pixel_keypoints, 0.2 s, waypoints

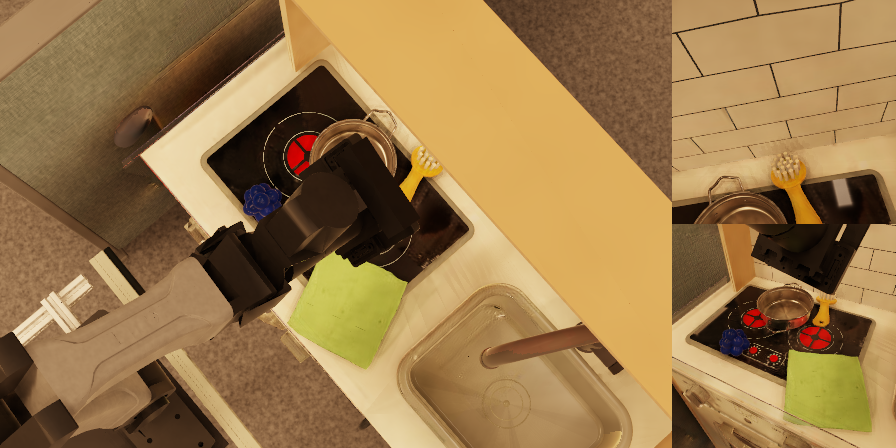R 37 -35 1201, 63 -43 65, 55 83 1, 63. Camera 1344, -1 -17 -99

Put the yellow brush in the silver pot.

R457533512507419514546509515
